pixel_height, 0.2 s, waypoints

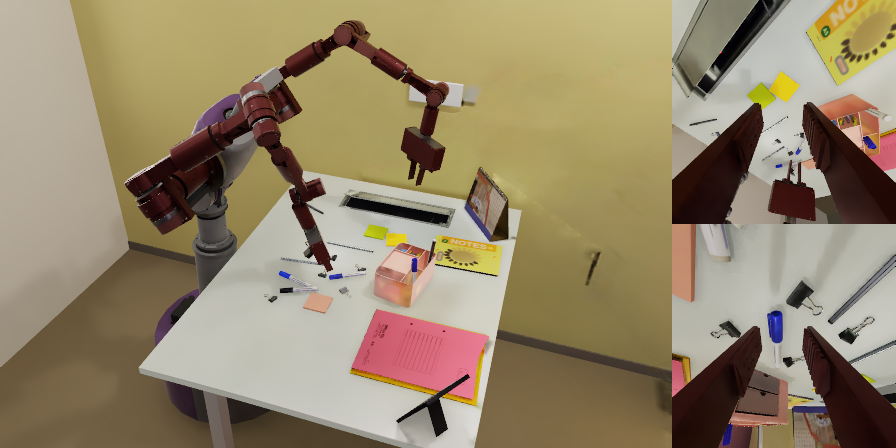R -29 1215 1543, 33 94 9, -25 0 97, 34. L 273 1022 1770, -13 99 1, 54 8 -84, 33. Camera 1279, 0 56 83, 100 0 0

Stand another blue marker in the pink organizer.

R329266054500504500499 L415179257500500500499
